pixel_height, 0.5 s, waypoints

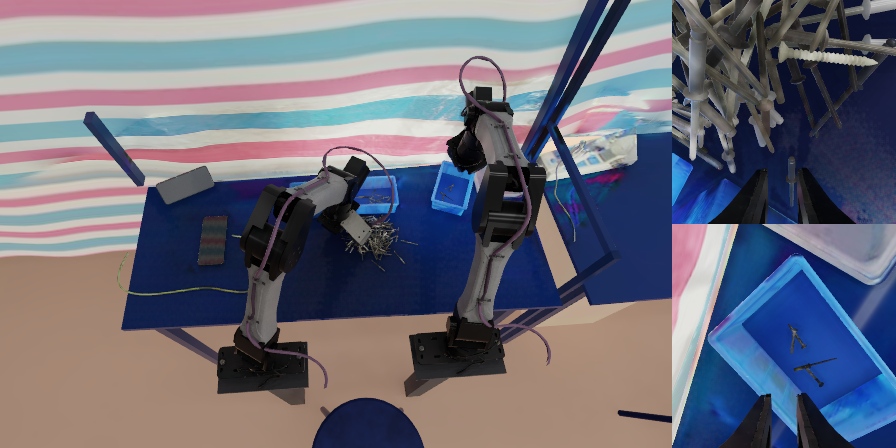R 311 858 639, 3 98 19, 49 15 -86, 13. L -20 953 520, -7 99 14, -61 7 -79, 14. Camera 973, -2 88 48, 100 2 0

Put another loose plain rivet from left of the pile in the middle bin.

R460167115500500500499 L336227007496500502501
